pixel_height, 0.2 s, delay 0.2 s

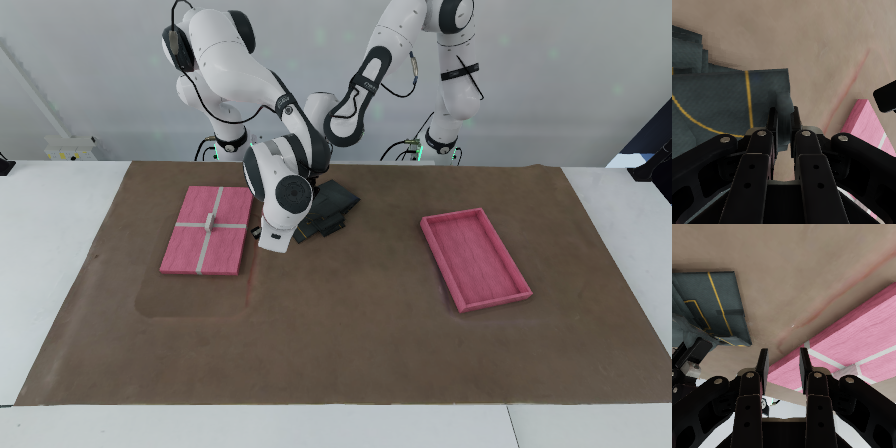R -150 775 541, -25 89 38, -80 3 -60, 31. L -86 811 625, -20 75 -63, -59 -61 -53, 12. Camera 894, 3 81 58, 100 -3 0

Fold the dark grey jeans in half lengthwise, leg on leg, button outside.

R293235085502500506500 L299213079501501500488
